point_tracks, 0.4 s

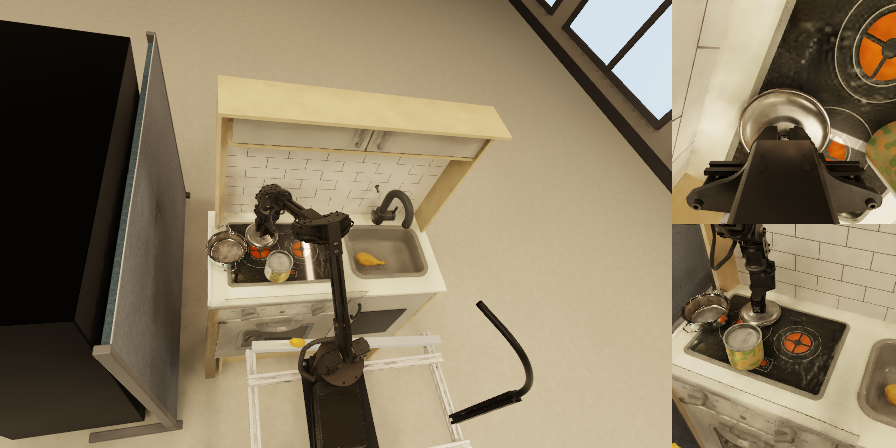R -198 17 1049, -25 58 77, 56 74 -37, 14. Camera 968, 25 -58 -78
0: (268.1, 202.6, 0.956)
1: (259.8, 225.6, 1.055)
2: (265.8, 234.9, 1.043)

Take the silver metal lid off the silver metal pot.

0: (268.3, 202.9, 0.957)
1: (258.5, 223.6, 1.060)
2: (267.5, 237.5, 1.041)
